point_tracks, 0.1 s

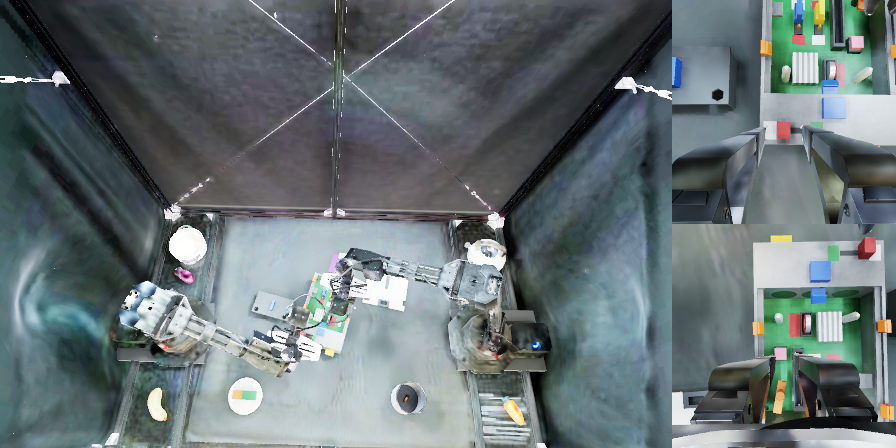R 20 246 1178, -11 71 70, -96 -27 12, 15. L -102 322 1123, 14 -7 99, 96 24 -12, 25. Camera 1251, 2 -45 -89
0: (347.8, 280.3, 1.094)
1: (348.0, 305.7, 1.176)
2: (336.9, 302.3, 1.180)
10: (290.5, 350.2, 1.005)
11: (308.6, 336.2, 1.120)
12: (293.8, 332.0, 1.126)

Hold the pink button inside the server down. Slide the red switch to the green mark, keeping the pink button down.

0: (347.8, 280.4, 1.094)
1: (347.6, 305.6, 1.176)
2: (337.5, 302.5, 1.179)
10: (290.6, 350.2, 1.004)
11: (308.5, 336.2, 1.120)
12: (294.0, 332.1, 1.126)
